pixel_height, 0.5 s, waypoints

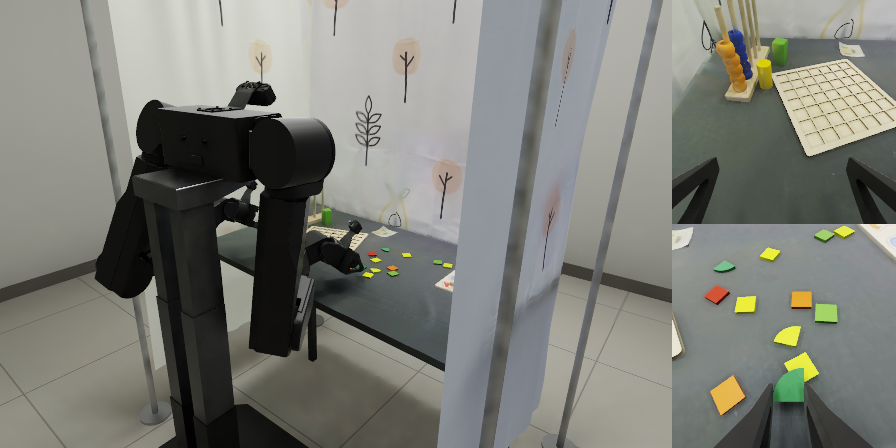R 61 553 1167, 63 60 49, 58 7 -81, 23. L -232 476 1358, 57 45 68, 77 0 -64, 99. Camera 589, 0 34 94, 100 0 0

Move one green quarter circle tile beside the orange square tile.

R353270030492504508494 L263219113500500500499
